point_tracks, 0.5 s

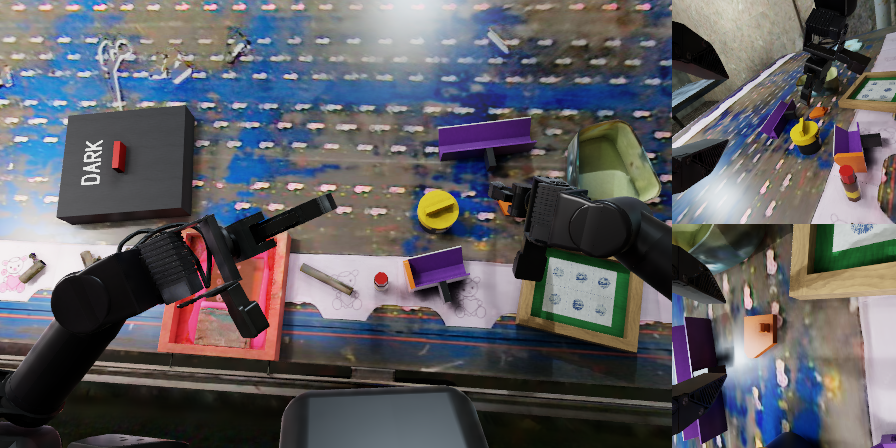R 370 -68 983, 15 -23 96, -98 -14 12, 76. L -26 -28 772, 75 -36 56, -53 19 83, 66. Camera 1015, -8 -29 -95
0: (532.6, 201.0, 0.868)
1: (543.2, 193.4, 0.977)
2: (494.3, 187.1, 0.989)
10: (256.5, 234.5, 0.705)
11: (306.9, 212.4, 0.808)
12: (333.9, 200.4, 0.737)

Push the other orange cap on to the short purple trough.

0: (525.6, 202.1, 0.918)
1: (539.5, 195.3, 1.026)
2: (487.5, 188.2, 1.040)
10: (256.4, 234.4, 0.705)
11: (306.8, 212.3, 0.808)
12: (334.0, 200.3, 0.737)
